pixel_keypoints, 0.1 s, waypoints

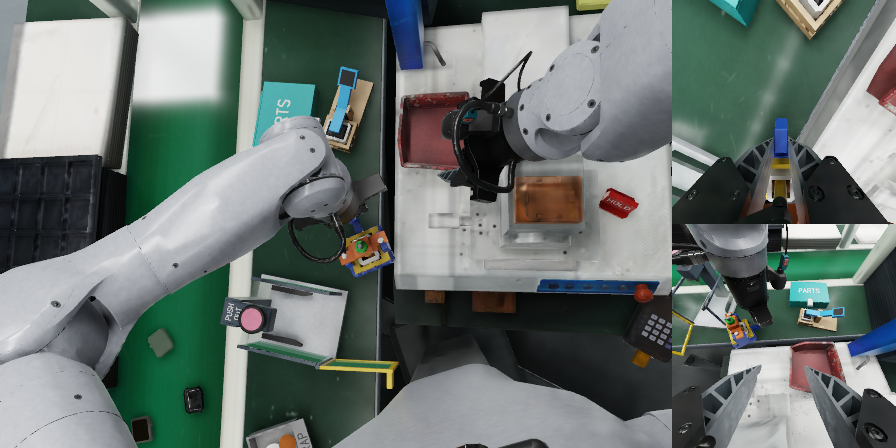R 142 -90 679, -38 6 92, 12 -99 11, 49. L 27 -7 831, 24 22 95, 90 -42 -13, 14. Camera 829, -21 -13 -97

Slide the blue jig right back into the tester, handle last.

R671368500606439500611356500 L547537453560561461548554462
